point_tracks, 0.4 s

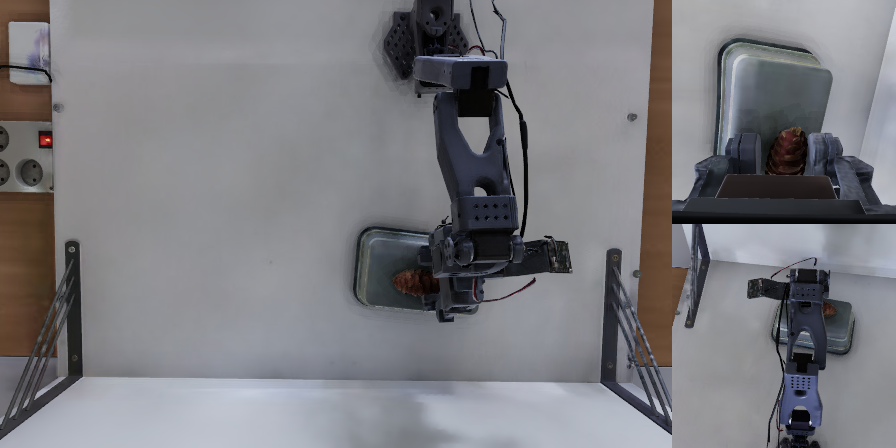R 120 67 646, -4 23 97, 6 97 -23, 38. Camera 728, 1 7 -100
0: (461.6, 263.8, 0.529)
1: (432.9, 256.0, 0.653)
2: (437.9, 303.5, 0.640)

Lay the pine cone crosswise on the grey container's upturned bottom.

0: (465.7, 258.7, 0.514)
1: (434.9, 249.6, 0.639)
2: (442.2, 311.6, 0.619)
